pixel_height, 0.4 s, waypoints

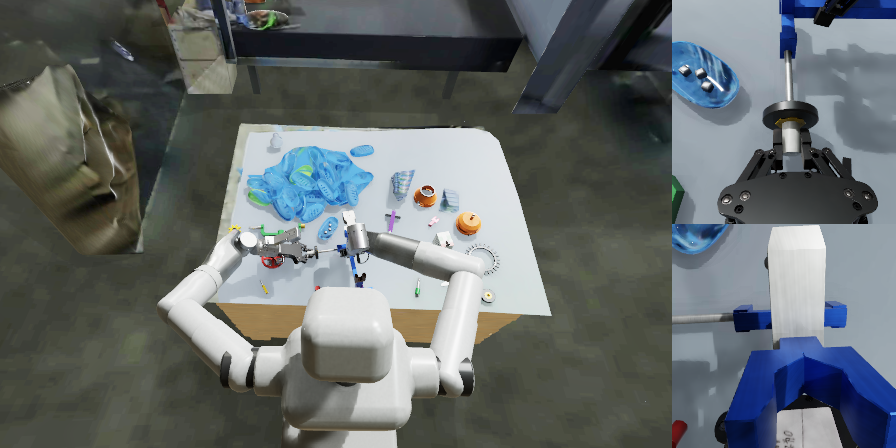R 63 1191 581, -4 96 27, 98 0 18, 14. L -94 1210 595, 84 53 15, 18 0 -98, 16. Camera 1243, 1 86 51, 100 -1 0

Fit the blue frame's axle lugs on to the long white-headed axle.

R351255053500500500486 L314253032500500500484
